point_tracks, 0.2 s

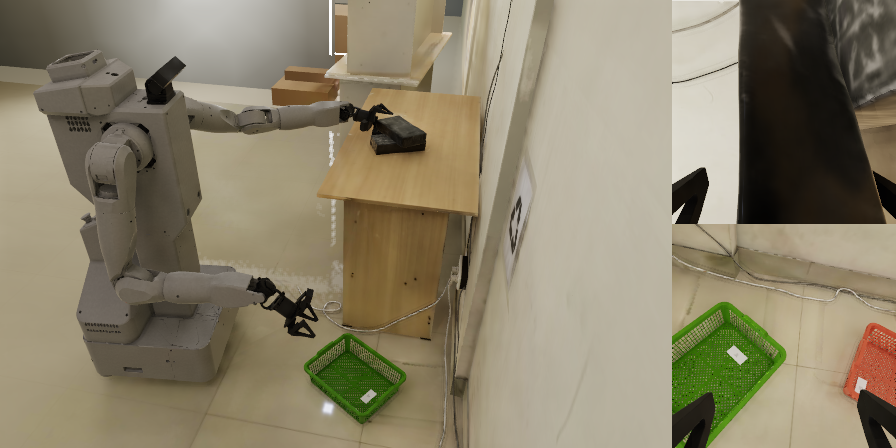R -76 344 1696, 77 60 22, -8 44 -90, 89. L 237 -451 2264, 91 31 -27, -9 80 60, 89. Base. Head 0 44. Camera 1707, 0 -83 -56
0: (284.8, 306.8, 1.670)
1: (315.1, 317.0, 1.745)
2: (311.2, 337.1, 1.647)
10: (364.0, 116.5, 2.296)
11: (387.1, 134.2, 2.297)
12: (390.9, 111.8, 2.231)
base: (0.000, 0.000, 0.000)
head: (0.000, 0.774)

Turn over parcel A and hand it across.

10: (364.1, 116.8, 2.296)
11: (387.2, 134.6, 2.297)
12: (391.0, 112.2, 2.231)
